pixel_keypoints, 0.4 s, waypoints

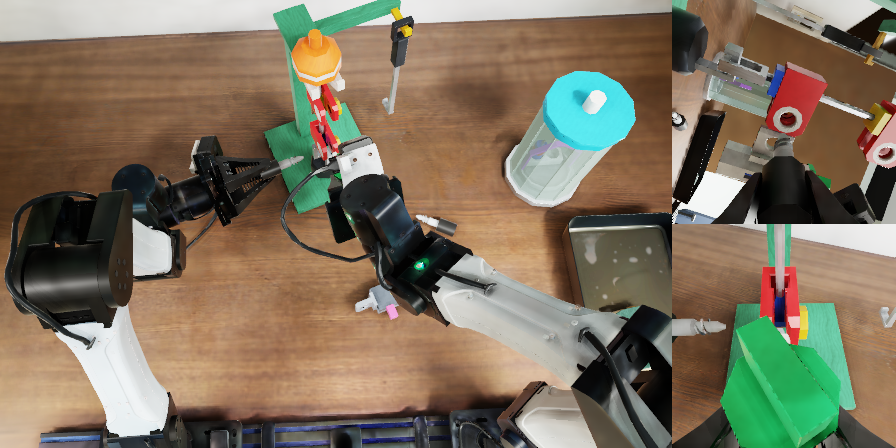R 15 -65 800, -30 -57 77, 93 -35 10, 33. L -107 -80 836, 92 -37 13, -17 -66 -73, 22. Camera 890, -1 -36 -93

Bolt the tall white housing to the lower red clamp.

R539500502502433503515425499 L359458498433408506436423487
